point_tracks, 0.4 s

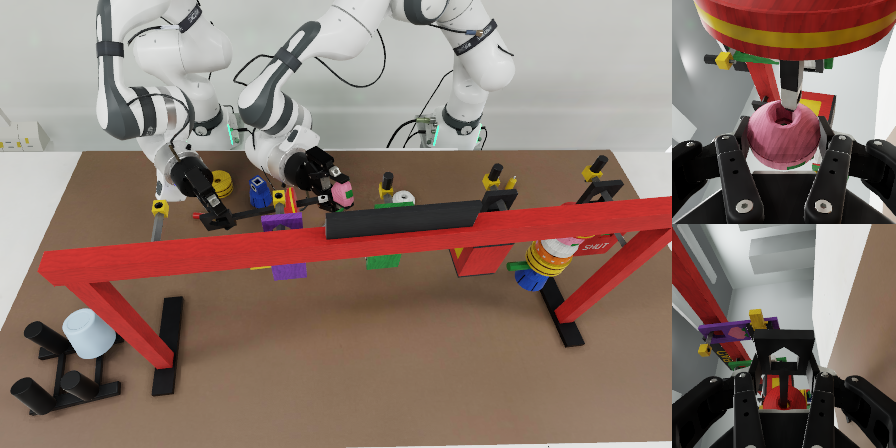R -217 -13 808, 62 62 -48, 10 55 83, 46. L 18 -61 803, 63 38 -68, 17 78 60, 57. Camera 876, 2 -58 -81
0: (196.3, 182.2, 0.866)
1: (218.9, 207.3, 0.781)
2: (230.0, 226.4, 0.836)
10: (309.3, 174.0, 0.885)
11: (348.5, 208.4, 0.826)
12: (342.2, 175.7, 0.780)

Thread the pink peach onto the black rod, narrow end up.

0: (196.3, 182.0, 0.866)
1: (222.3, 213.1, 0.797)
2: (226.7, 220.8, 0.819)
10: (303.2, 177.6, 0.888)
11: (340.3, 203.5, 0.817)
12: (337.1, 188.3, 0.795)
